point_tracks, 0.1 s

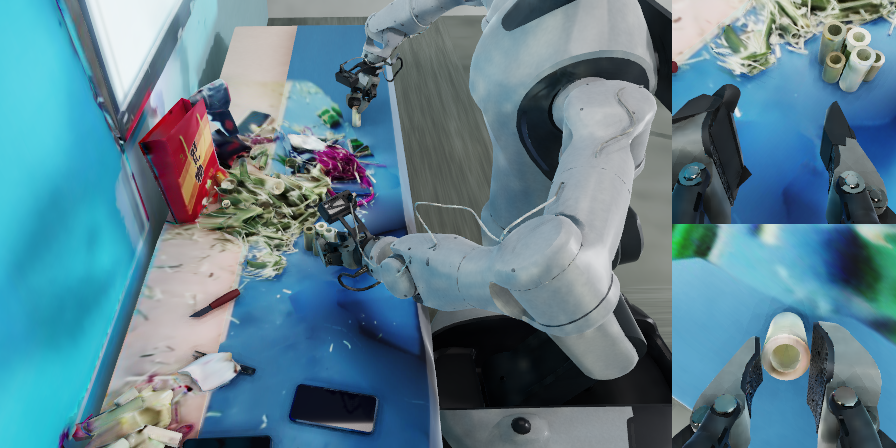R 63 -354 1706, -32 86 40, -65 -50 56, 26. L -11 37 1116, -58 -14 80, 76 -44 48, 41. Camera 942, -1 -74 -67
0: (369.9, 70.9, 1.658)
1: (361.6, 111.7, 1.693)
2: (351.6, 105.9, 1.719)
10: (368.0, 253.3, 1.020)
11: (342.1, 235.5, 1.131)
12: (318.7, 249.4, 1.102)

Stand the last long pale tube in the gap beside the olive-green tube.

0: (370.4, 70.9, 1.659)
1: (361.2, 111.1, 1.697)
2: (353.1, 106.4, 1.718)
10: (367.6, 254.3, 1.018)
11: (341.9, 236.4, 1.129)
12: (317.9, 250.6, 1.099)
